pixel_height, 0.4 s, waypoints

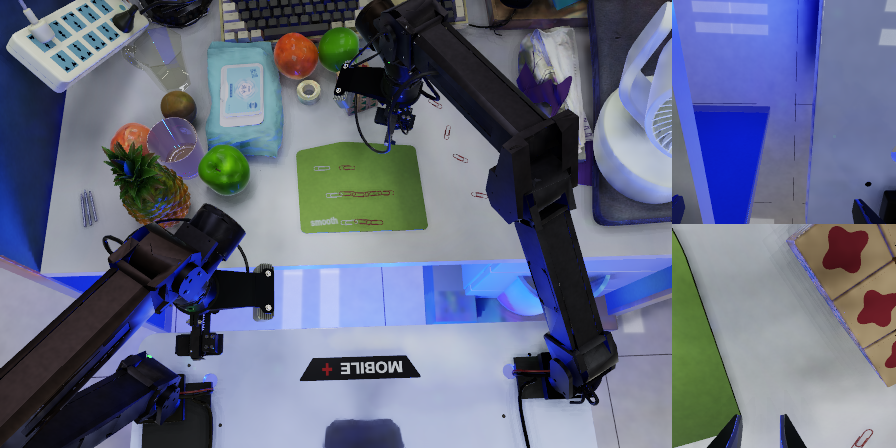R 96 824 461, 1 100 0, 25 0 97, 20. L -189 795 145, -1 100 0, 3 0 -100, 87. Camera 871, -1 95 32, 100 1 0

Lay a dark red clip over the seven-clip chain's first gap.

R437094032499538500501 L210304076500500500501
